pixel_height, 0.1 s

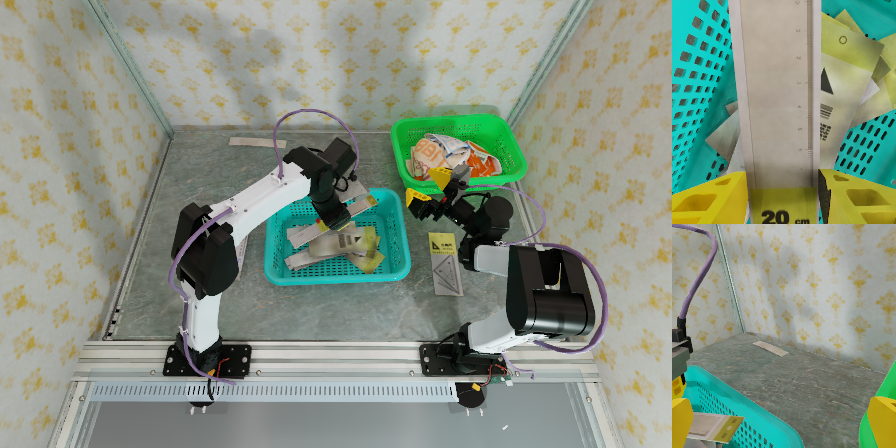R 210 645 483, -72 -9 69, 67 15 73, 93. L 4 726 437, 25 96 11, 50 -3 -87, 34. Camera 855, 0 87 50, 100 0 0

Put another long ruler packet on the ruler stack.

R421183211480499525499 L319206178500470497494
